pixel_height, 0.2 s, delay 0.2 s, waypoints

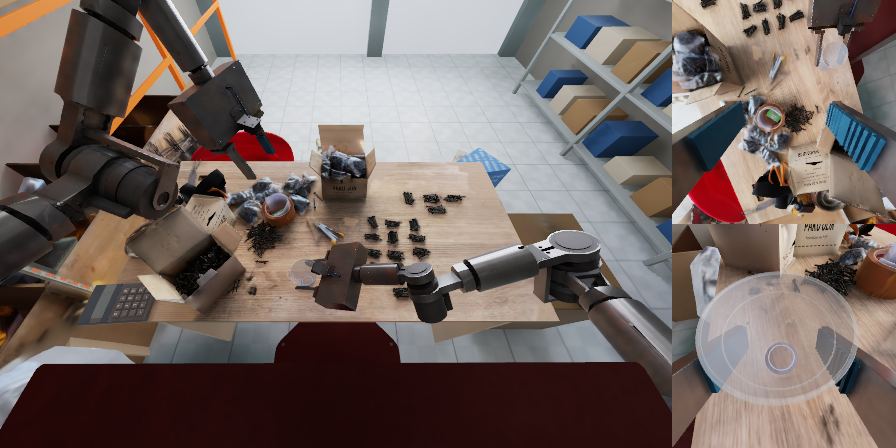R -80 578 209, -76 61 20, 26 0 97, 63. L -169 344 385, 29 95 -10, -34 0 -94, 74. Base. Head 0 57. Camera 634, 0 84 54, 100 0 0

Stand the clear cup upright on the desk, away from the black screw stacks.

R307275054500500500498 L259161290499500500500 B500500500 E500499
